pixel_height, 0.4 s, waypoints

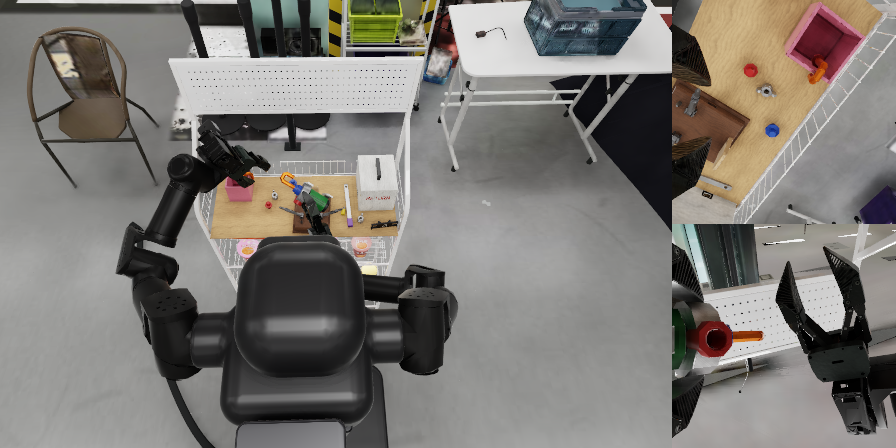R -82 1005 686, -37 -60 71, 22 -79 -57, 60. L -222 1029 762, 28 90 33, 76 -42 51, 45. Camera 1268, 2 87 50, 100 -2 0

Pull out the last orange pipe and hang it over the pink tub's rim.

R305195258500500500459 L265176274485485478501
